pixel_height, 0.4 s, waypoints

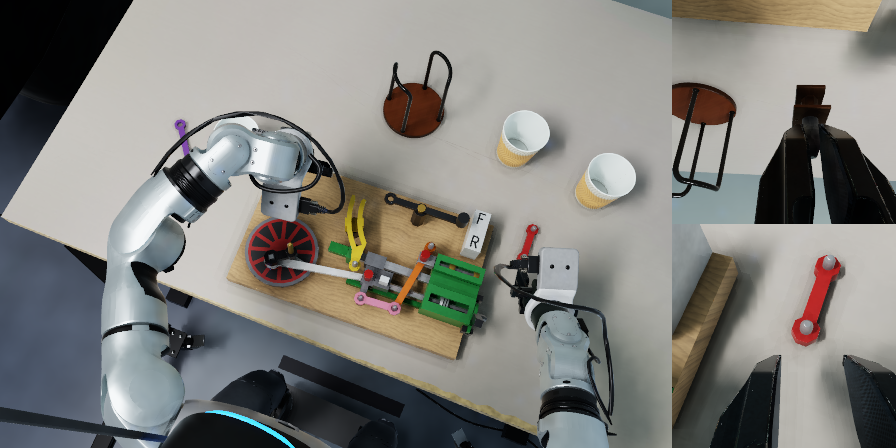R 289 896 236, 5 67 74, 100 -1 -6, 28. L -47 803 389, 13 88 46, -97 1 26, 7. Camera 944, 0 94 33, 100 0 0

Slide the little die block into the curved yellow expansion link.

R532273048500500500499 L342151136502514499493
